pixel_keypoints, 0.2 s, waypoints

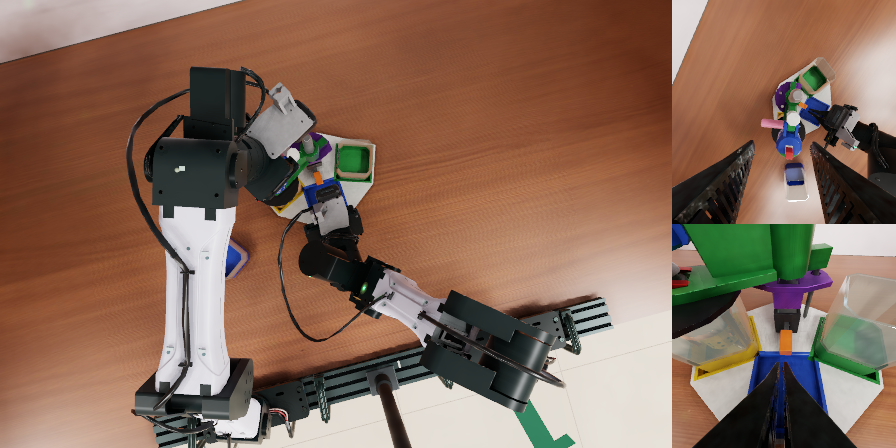R -26 -52 865, -29 -79 54, 94 -33 2, 5. L -94 -103 671, 22 -20 95, 70 71 -1, 59. Camera 888, 0 -4 -100

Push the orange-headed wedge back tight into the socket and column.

R506534500480460500496453500 L410404518464429512429367515
